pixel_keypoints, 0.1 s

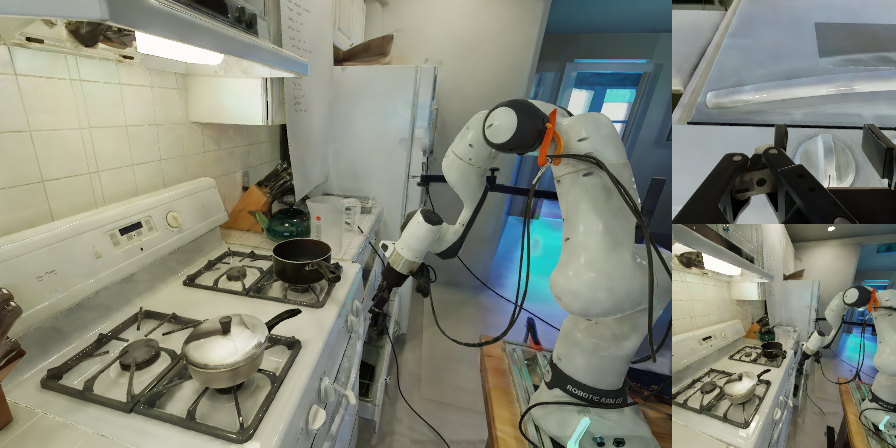R 118 254 1015, -40 80 44, -26 36 -90, 54. Camera 520, 4 -94 -33

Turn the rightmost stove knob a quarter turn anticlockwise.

R558581497540616489538632496
